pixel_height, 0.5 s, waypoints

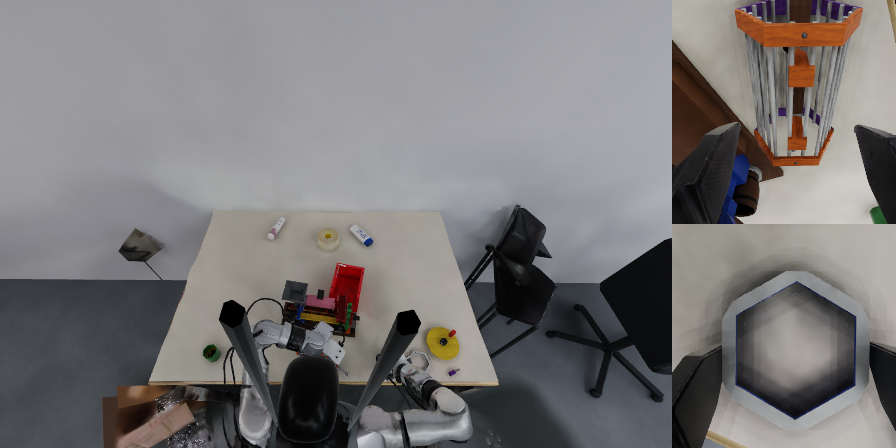R 199 1048 260, -21 86 47, 91 -1 42, 72. L -60 973 288, -17 98 7, -53 -3 -85, 66. Camera 1061, 1 76 65, 100 -1 0

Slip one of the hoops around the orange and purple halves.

R391362028499501501459 L316348088500500500501
